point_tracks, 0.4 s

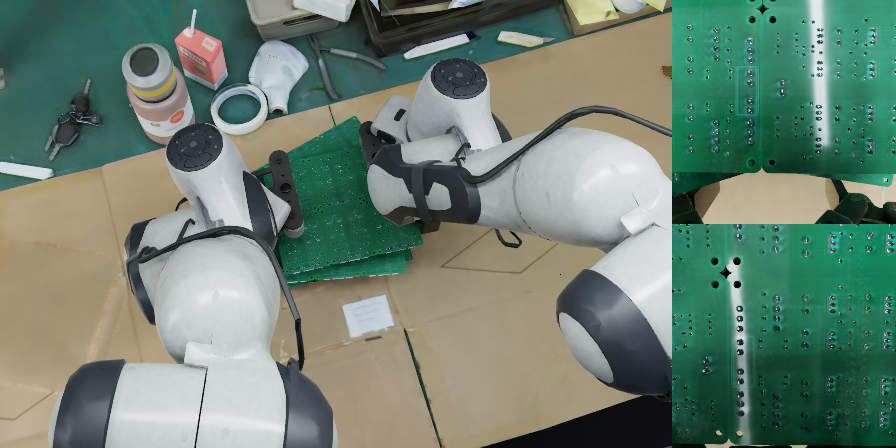R 118 -36 1331, -9 39 92, -24 -90 36, 88. L -124 24 1302, 12 34 93, 23 90 -36, 88. Camera 1266, 0 -36 -93
0: (424.5, 167.2, 1.221)
1: (419.9, 231.8, 1.312)
2: (401.2, 171.4, 1.350)
10: (238.7, 212.1, 1.190)
11: (263.4, 271.1, 1.283)
12: (249.5, 208.1, 1.321)

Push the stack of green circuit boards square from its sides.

0: (402.3, 177.1, 1.220)
1: (396.9, 240.6, 1.311)
2: (381.1, 179.2, 1.349)
10: (258.4, 203.6, 1.203)
11: (278.8, 263.5, 1.295)
12: (268.0, 200.6, 1.334)
